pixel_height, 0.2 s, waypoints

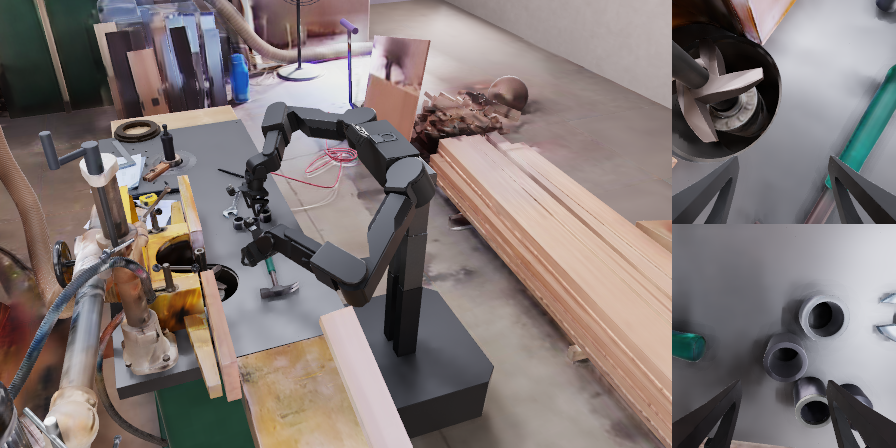R -299 1166 1795, -14 99 -8, -47 1 88, 65. L -267 1157 1501, -53 76 37, 63 7 77, 71. Base. Camera 1249, 0 56 83, 100 0 0

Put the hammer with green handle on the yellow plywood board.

R253210084500500500501 L261256092492528491494 B500500499
